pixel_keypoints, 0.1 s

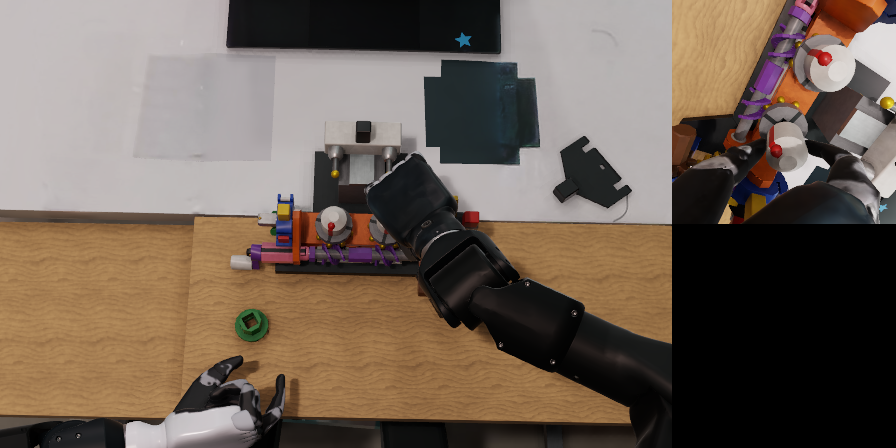R 65 -4 1089, -3 19 98, -45 -88 16, 29, tips 10 91 163, 11 143 178, -5 100 117, -19 108 113, -38 117 111. L -90 166 1052, 35 -72 60, 91 41 -3, 41, tips 10 99 159, 11 162 162, 26 112 111, 34 109 111, 57 108 108. Camera 1117, 0 -35 -94

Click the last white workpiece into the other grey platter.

R565463503560517504548481501t500500500i500501500m500500500 L374855500447739500394701500t500501500i500499500m500500500
